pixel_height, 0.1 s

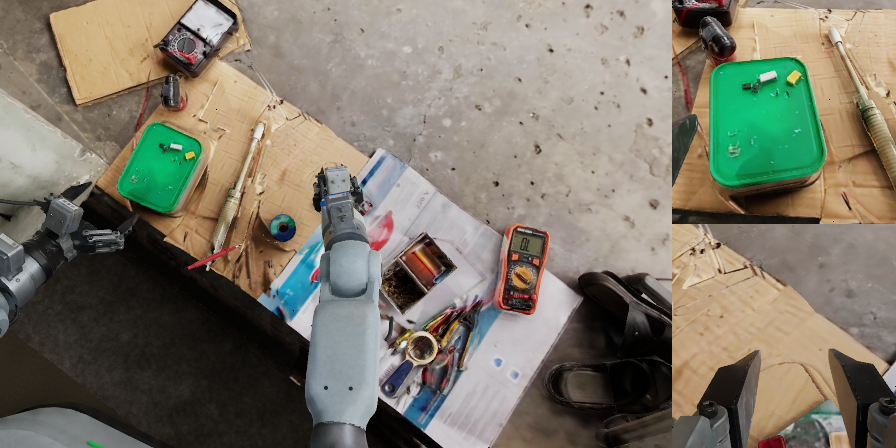R -7 1101 321, -10 65 75, 99 -3 15, 37. L -380 966 231, 42 58 70, 86 0 -52, 101. Camera 1198, 0 98 19, 100 0 0

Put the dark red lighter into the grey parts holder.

R335188078491486498499
